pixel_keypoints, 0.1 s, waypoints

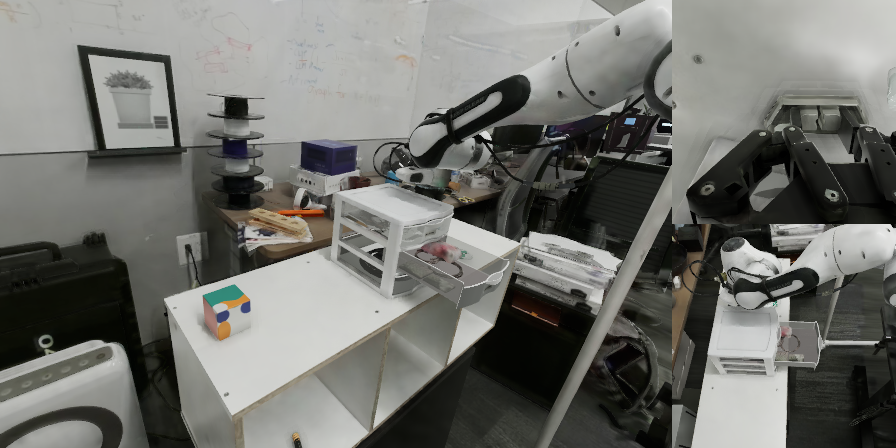R 216 56 880, -13 94 33, 84 28 -47, 36. Camera 396, 8 -92 -39

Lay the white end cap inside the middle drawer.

R589468498576529488584533507
